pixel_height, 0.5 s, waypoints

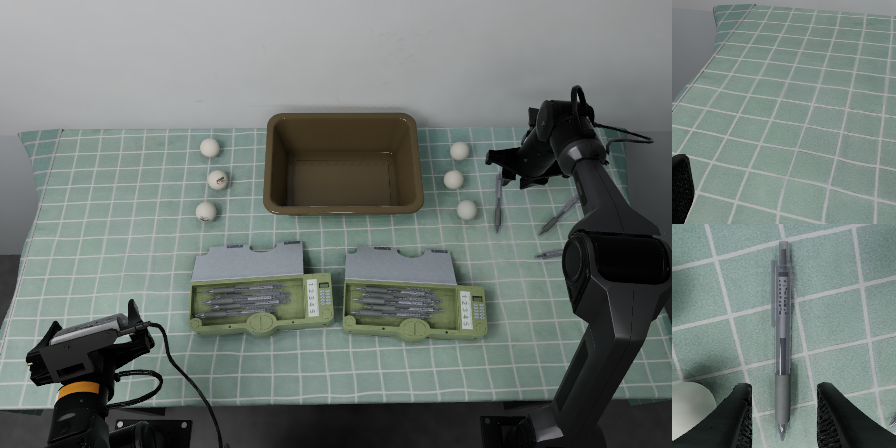R 346 774 457, 1 99 11, 98 1 -19, 27. L -339 689 168, -30 43 85, 95 5 32, 99. Camera 871, 1 91 43, 100 -1 0

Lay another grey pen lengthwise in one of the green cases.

R507191055490500501501 L096320182500500500501
